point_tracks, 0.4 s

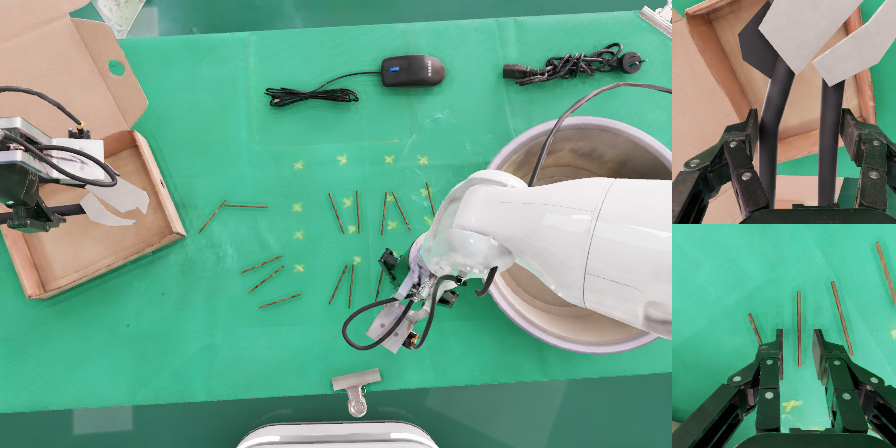R 108 98 922, -5 24 97, -84 -53 9, 23. L -372 -39 801, -4 15 99, 10 98 -14, 64. Camera 953, 0 -16 -99
0: (421.7, 275.2, 0.806)
1: (419.1, 295.6, 0.921)
2: (394.9, 280.2, 0.924)
10: (11.4, 173.8, 0.683)
11: (56.6, 225.8, 0.795)
12: (54.3, 163.7, 0.807)

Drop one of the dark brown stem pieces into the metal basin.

0: (417.8, 277.8, 0.817)
1: (415.2, 297.1, 0.931)
2: (391.6, 283.4, 0.935)
10: (-12.9, 167.6, 0.675)
11: (36.5, 205.0, 0.791)
12: (34.2, 173.1, 0.796)
